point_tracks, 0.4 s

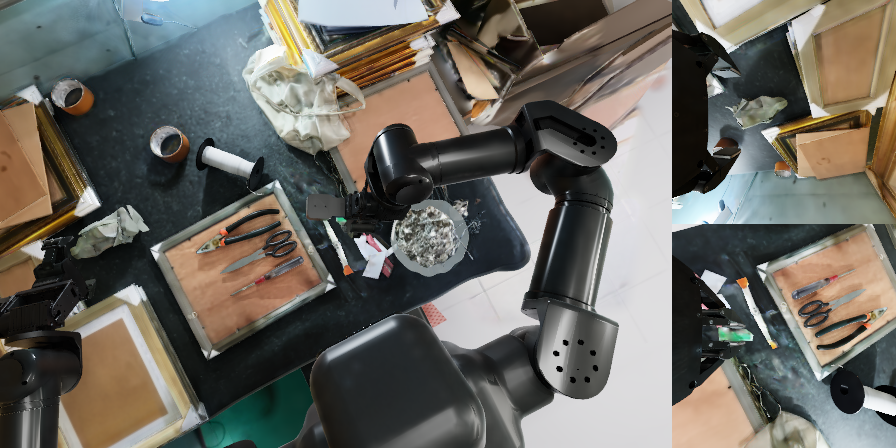R 28 -9 905, -26 13 96, 1 -99 14, 20. L -556 73 829, -19 -42 89, -15 -88 -45, 104. Camera 967, 0 -14 -99
0: (364.5, 212.2, 0.791)
1: (347.7, 228.8, 0.903)
2: (347.8, 212.0, 0.908)
10: (54.9, 288.8, 0.723)
11: (67.3, 232.6, 0.802)
12: (93.1, 280.5, 0.857)

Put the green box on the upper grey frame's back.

0: (385.7, 184.1, 0.796)
1: (365.7, 198.2, 0.910)
2: (366.7, 190.1, 0.913)
10: (54.9, 288.7, 0.723)
11: (67.3, 232.4, 0.802)
12: (93.2, 280.7, 0.857)
